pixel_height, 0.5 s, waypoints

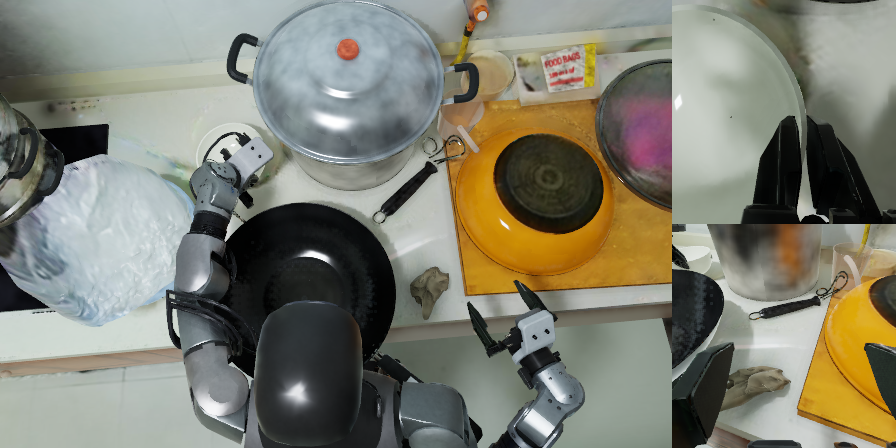R 250 845 138, -40 27 88, 92 4 40, 82. L -180 965 400, 26 89 39, 65 13 -75, 6. Camera 1023, -1 95 30, 100 1 0

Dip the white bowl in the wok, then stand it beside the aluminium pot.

R496297178 L252178058500501503494
